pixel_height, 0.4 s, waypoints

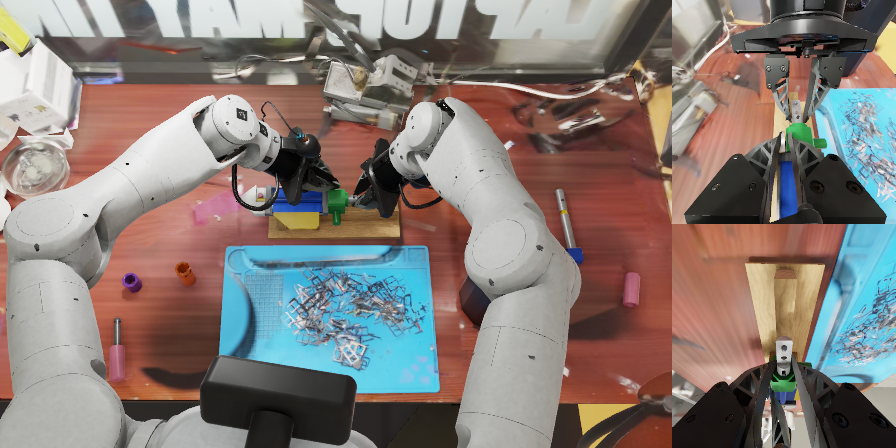R 39 1035 526, -49 87 0, 1 0 -100, 26. L -4 1011 548, 69 72 1, 2 0 -100, 13. Camera 1121, 0 91 42, 100 0 0

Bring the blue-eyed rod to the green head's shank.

R359198093500500500499 L331182115500500500498
